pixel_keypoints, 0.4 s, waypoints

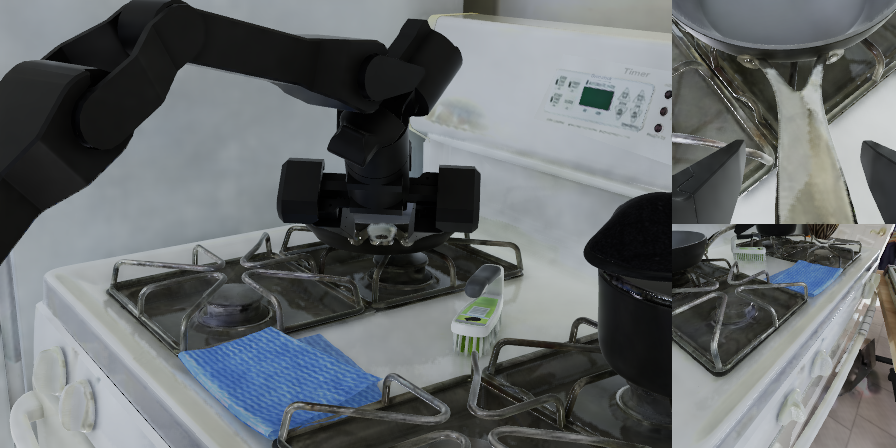R 45 8 941, 7 49 87, 99 5 -11, 54. Camera 387, 0 -96 -30

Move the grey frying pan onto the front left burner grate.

R543418505534513501558515507
